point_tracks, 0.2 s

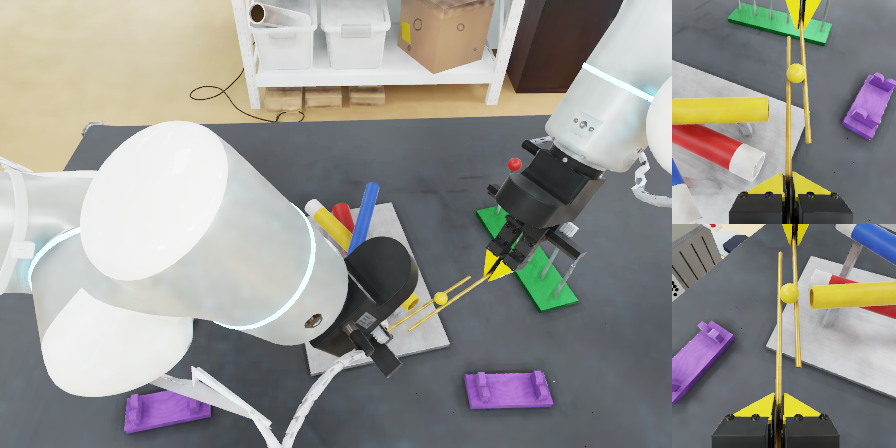R 208 61 613, -38 78 49, -57 -62 54, 3. L 49 131 551, 39 39 83, 57 61 -55, 4. Camera 592, -1 -66 -75
0: (551.7, 195.5, 0.554)
1: (502.8, 276.8, 0.607)
2: (489.1, 264.7, 0.619)
10: (337.9, 312.1, 0.451)
11: (383.9, 343.6, 0.545)
12: (371.4, 328.6, 0.558)

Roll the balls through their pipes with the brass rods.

0: (574.7, 168.7, 0.533)
1: (519.6, 253.6, 0.587)
2: (507.3, 243.1, 0.598)
10: (359.2, 287.3, 0.428)
11: (403.1, 322.0, 0.523)
12: (391.7, 309.1, 0.534)
